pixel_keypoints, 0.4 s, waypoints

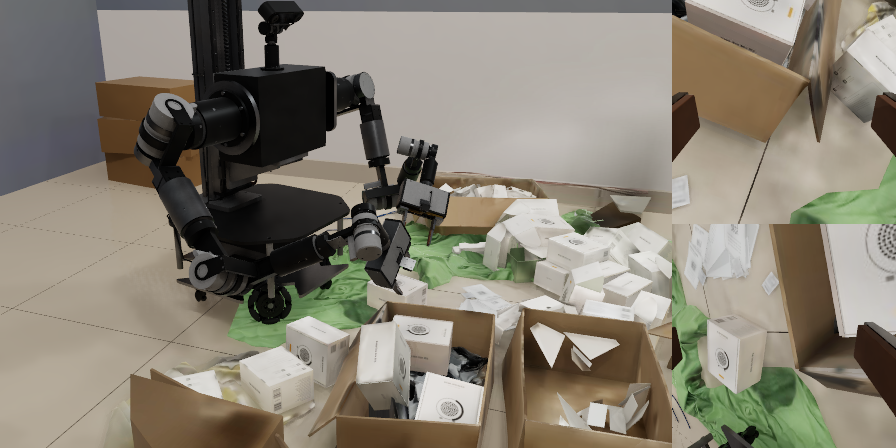R 172 135 1545, 38 54 75, -38 83 -40, 74. L 226 37 1733, -24 87 -44, -95 -30 -7, 74. Base. Camera 947, 0 -94 -34

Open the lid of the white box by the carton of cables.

R552544500575554501561606499 L586466500 B519499487
